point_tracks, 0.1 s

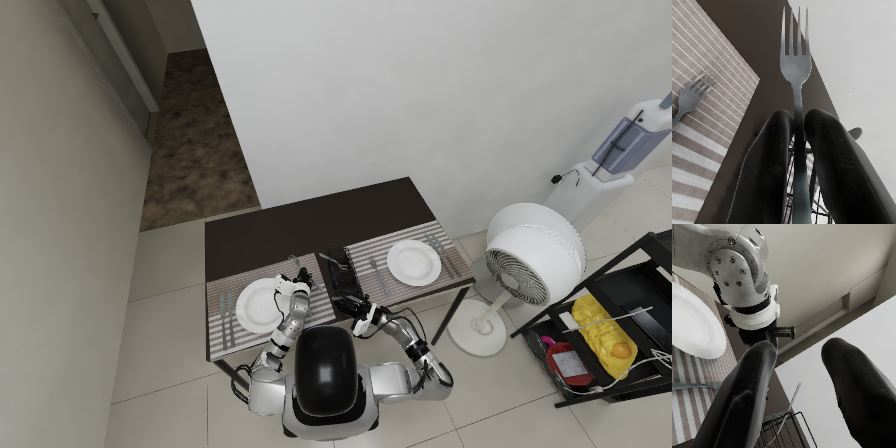R 10 223 883, -91 -39 16, 30 -87 -39, 28. L -115 166 1025, -2 -48 88, 36 -82 -44, 5. Camera 1061, -3 -62 -79
0: (376.7, 316.6, 0.864)
1: (336.8, 305.0, 0.892)
2: (341.8, 292.6, 0.873)
10: (300.1, 295.9, 0.920)
11: (304.0, 269.1, 1.019)
12: (301.8, 274.6, 1.031)

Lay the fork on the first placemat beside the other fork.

0: (378.7, 317.9, 0.862)
1: (338.9, 306.1, 0.894)
2: (343.7, 294.0, 0.872)
10: (302.9, 295.9, 0.929)
11: (305.8, 270.8, 1.032)
12: (303.4, 275.0, 1.040)
